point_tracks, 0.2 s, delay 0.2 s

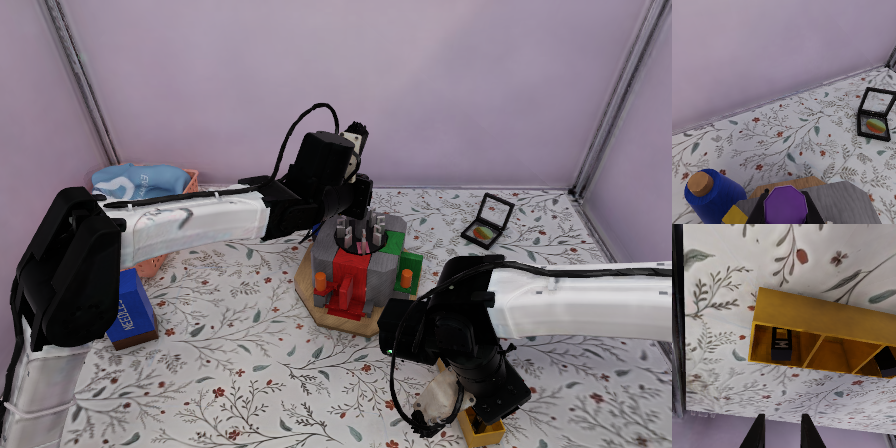R 214 236 612, 38 59 71, -39 -59 70, 21. L 38 -70 787, 42 -24 88, 89 29 -34, 21. Camera 679, 0 -76 -65
0: (478.3, 363.4, 0.527)
1: (501.0, 408.9, 0.598)
2: (481.9, 382.8, 0.627)
10: (328.6, 196.9, 0.682)
11: (368.3, 187.3, 0.780)
12: (347.3, 181.3, 0.794)

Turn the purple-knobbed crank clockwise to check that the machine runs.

0: (478.4, 363.3, 0.527)
1: (501.0, 408.8, 0.598)
2: (481.9, 382.8, 0.627)
10: (345.2, 202.9, 0.672)
11: (382.6, 192.0, 0.770)
12: (366.8, 187.1, 0.781)
